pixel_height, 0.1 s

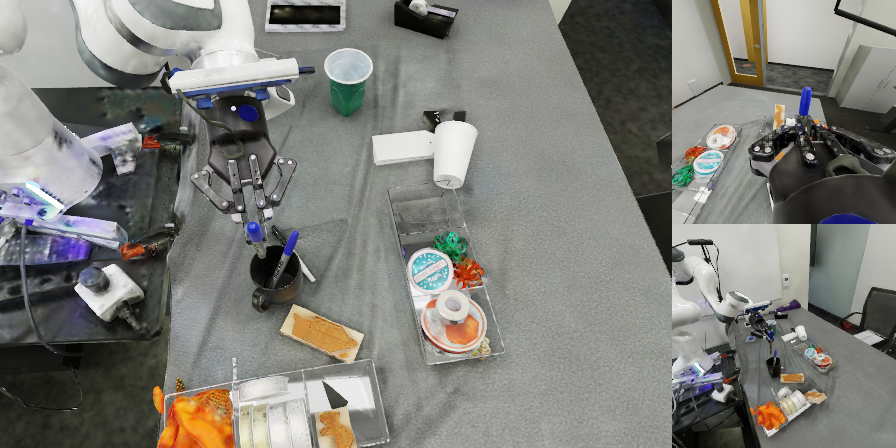R -93 475 231, 20 32 -93, -97 -6 -23, 13. Camera 752, 1 89 46, 100 -1 0

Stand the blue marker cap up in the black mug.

R270229267494496494487
